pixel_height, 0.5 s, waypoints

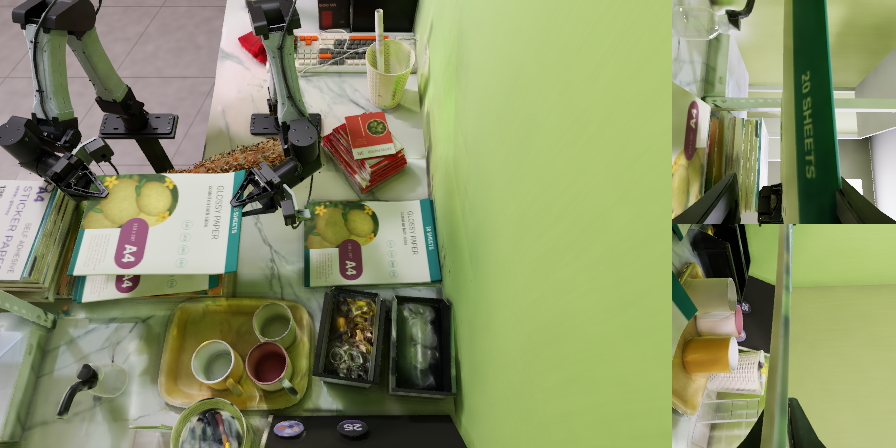R -471 787 467, 89 1 -46, 0 -100 -2, 6. L -193 794 441, -77 0 -64, 2 -100 -3, 44. Camera 1014, 0 89 45, 100 0 0

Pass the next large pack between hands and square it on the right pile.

R103194225500500500494 L239212218501498501456
